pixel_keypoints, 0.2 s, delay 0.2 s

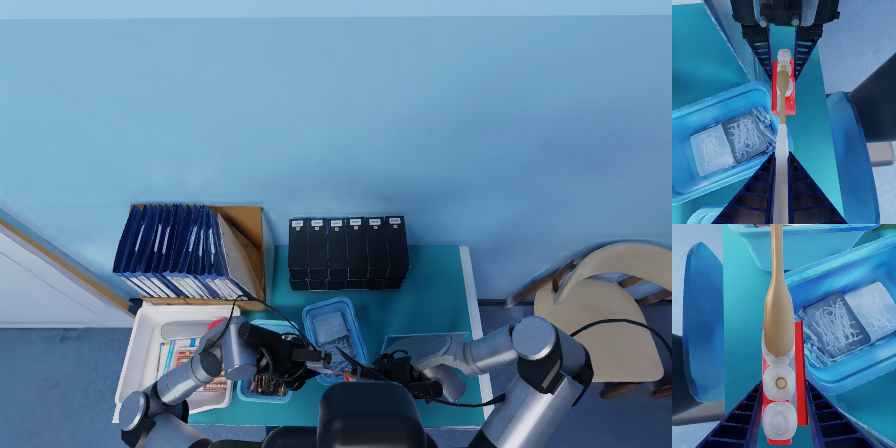R 82 431 1118, -56 36 75, 9 -87 48, 38. L -44 379 1046, 62 42 66, -9 87 -48, 12. Camera 1343, -1 -49 -87

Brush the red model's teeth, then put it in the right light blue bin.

R558727500529737508530726492 L452707516483729516484714513
